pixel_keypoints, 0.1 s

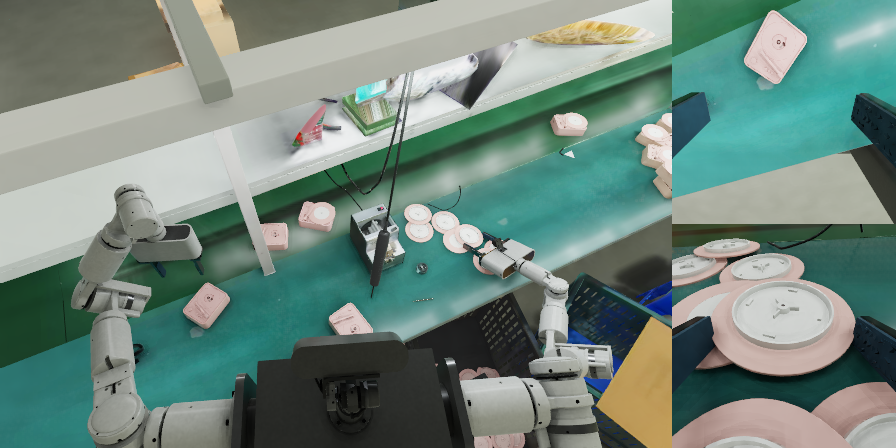R 513 63 1438, -52 -40 75, 84 -41 36, 89. L -416 127 1060, 1 58 81, 100 -6 2, 94. Camera 1254, -1 -56 -83

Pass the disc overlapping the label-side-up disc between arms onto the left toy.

R666548500629534501648517499
